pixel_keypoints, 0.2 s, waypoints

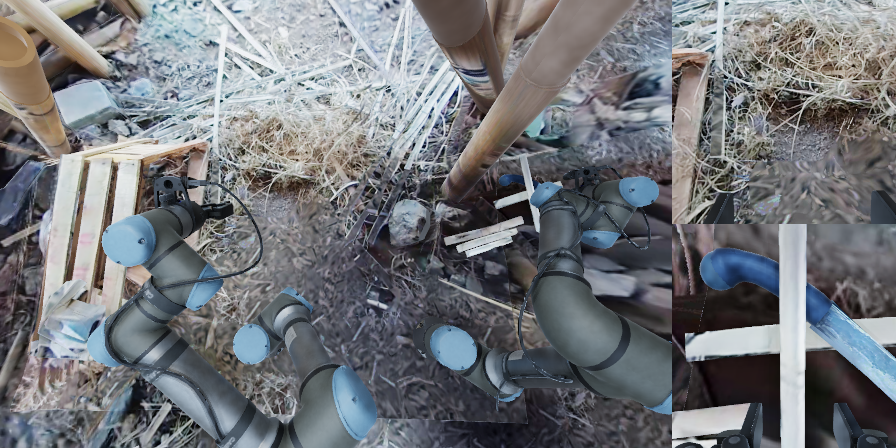R 773 -83 1013, 5 -2 100, 97 -23 -6, 50. L -328 -51 748, 2 -28 96, 100 -1 -2, 87. Camera 1141, -4 -25 -97

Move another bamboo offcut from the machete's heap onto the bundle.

R726461564692468557713460556
